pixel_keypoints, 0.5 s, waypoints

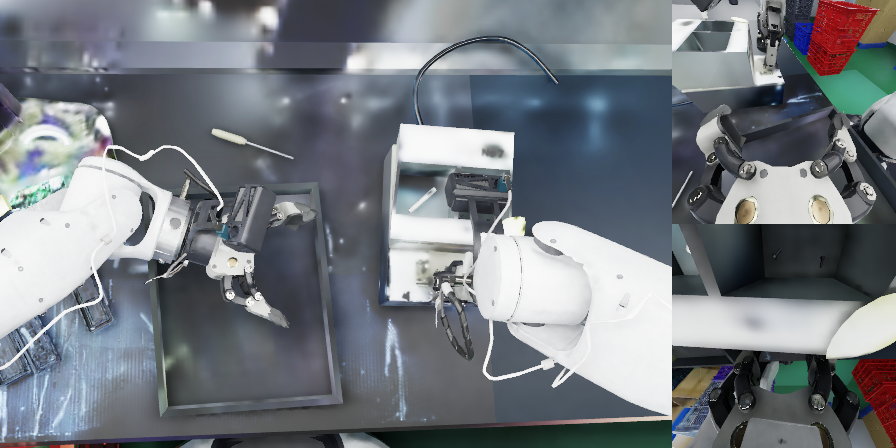R 159 74 875, -10 8 99, 99 5 9, 64. L -37 56 846, 93 30 21, -23 93 -29, 120. Camera 958, 9 -20 -98

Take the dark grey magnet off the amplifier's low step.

R658591511594587510662592509 L373526500455655500483489500
